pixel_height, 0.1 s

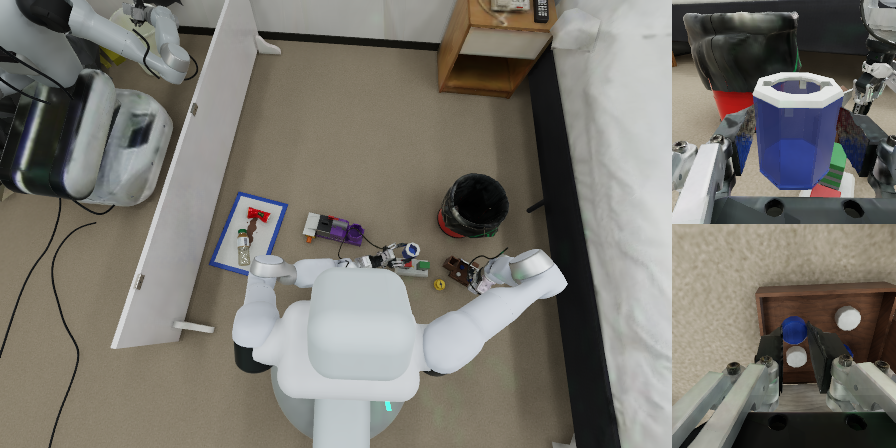R 625 1449 227, 3 100 5, -81 0 58, 19. L 322 1284 321, 95 7 31, 31 0 -95, 58. Camera 1491, 0 95 32, 100 0 0

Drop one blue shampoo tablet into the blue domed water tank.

R472278072500500500493 L411251207500500500459
